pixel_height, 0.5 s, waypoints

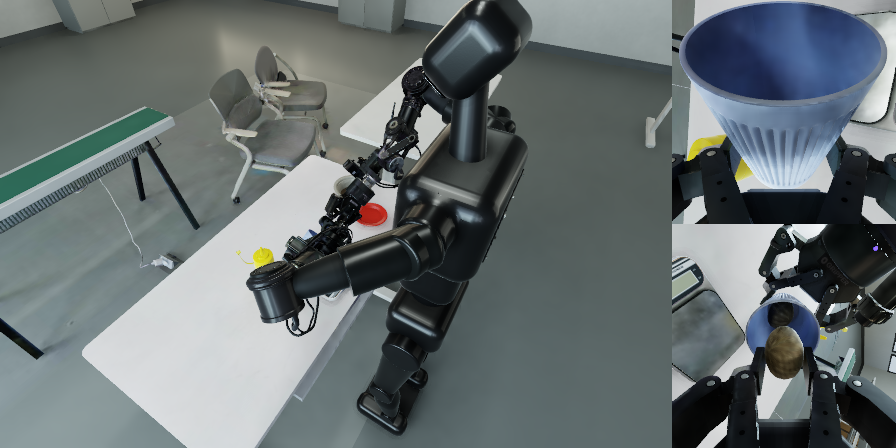R -21 758 744, -67 62 -42, -56 -78 -26, 36. L -103 838 689, -31 78 54, 75 55 -37, 65. Camera 1010, 0 71 71, 100 0 0

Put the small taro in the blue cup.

R318239220501499501464 L301258172500500500458
